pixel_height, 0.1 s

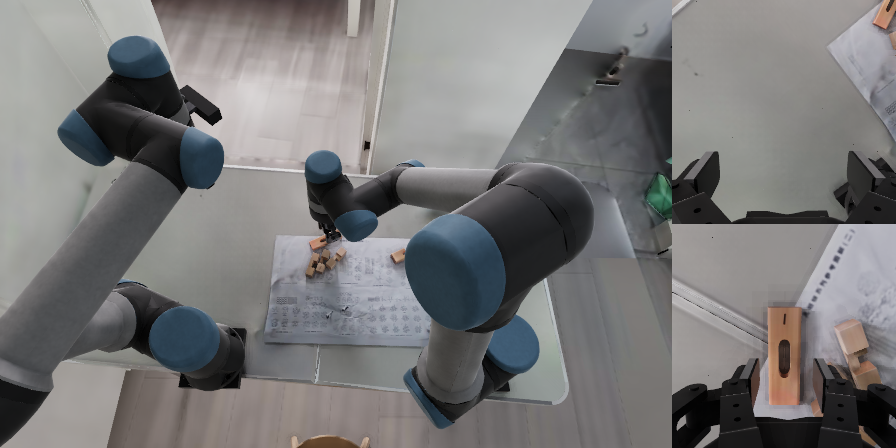R -27 949 490, 0 100 0, 44 0 -90, 38. L -297 687 494, -1 100 0, 75 1 -66, 85. Camera 1008, 0 88 47, 100 0 0

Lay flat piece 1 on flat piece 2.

R326231058500500500501
